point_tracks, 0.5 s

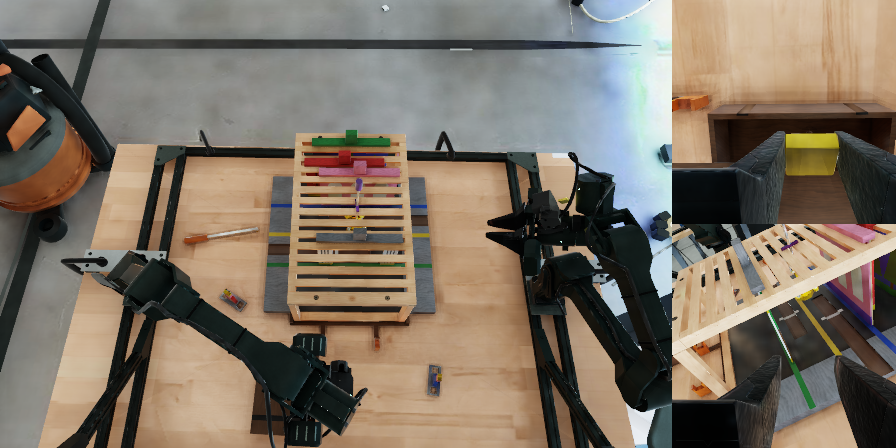R 310 11 909, -91 -2 42, 32 -69 65, 30. L -44 320 878, 13 41 90, -5 91 -41, 26. Camera 1047, 0 -41 -91
0: (560.3, 231.4, 0.859)
1: (491.6, 238.7, 0.893)
2: (493.9, 220.9, 0.925)
10: (300.5, 385.0, 0.770)
11: (312.1, 404.1, 0.869)
12: (313.7, 378.6, 0.888)

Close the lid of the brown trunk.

0: (560.3, 231.4, 0.859)
1: (491.6, 238.7, 0.893)
2: (494.0, 220.9, 0.925)
10: (305.9, 386.6, 0.790)
11: (317.7, 403.9, 0.889)
12: (319.0, 381.2, 0.907)
